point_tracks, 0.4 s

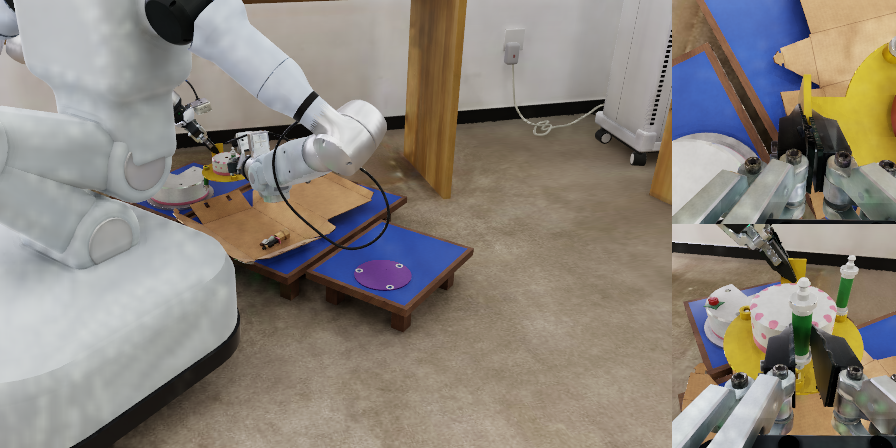R -257 -160 1740, -40 -18 90, 91 -19 37, 11. L -326 -199 1882, 56 58 59, 42 42 -80, 4. Camera 959, 0 -89 -46
0: (248.0, 165.8, 1.632)
1: (228.5, 161.6, 1.734)
2: (240.4, 159.7, 1.746)
10: (186.8, 122.2, 1.811)
11: (218.1, 152.9, 1.873)
12: (215.7, 150.0, 1.892)

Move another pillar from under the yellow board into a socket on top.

0: (247.6, 169.9, 1.635)
1: (230.1, 165.4, 1.739)
2: (237.7, 164.2, 1.746)
10: (186.8, 122.2, 1.811)
11: (217.9, 152.7, 1.874)
12: (215.9, 150.3, 1.890)
